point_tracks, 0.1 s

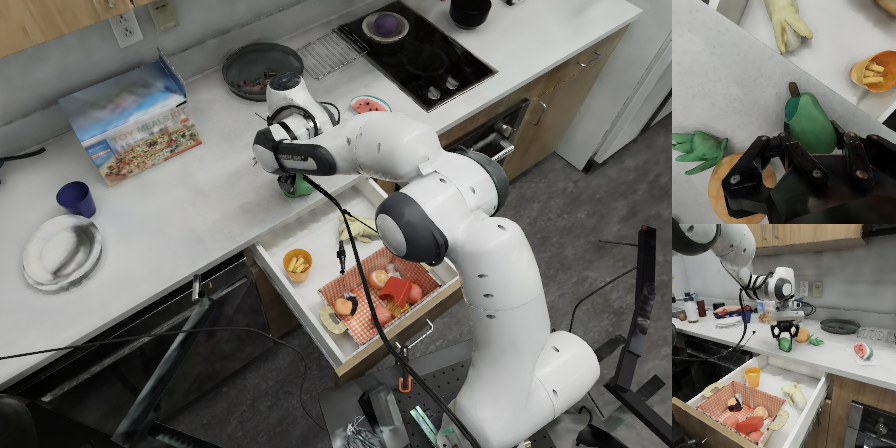R -107 -108 1273, -1 54 84, -36 78 -51, 56. Camera 1239, 0 -54 -84
0: (292.7, 153.4, 1.173)
1: (301.6, 173.0, 1.293)
2: (290.1, 194.2, 1.254)

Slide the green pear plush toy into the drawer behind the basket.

0: (296.6, 152.4, 1.149)
1: (302.0, 178.1, 1.259)
2: (296.9, 188.3, 1.240)
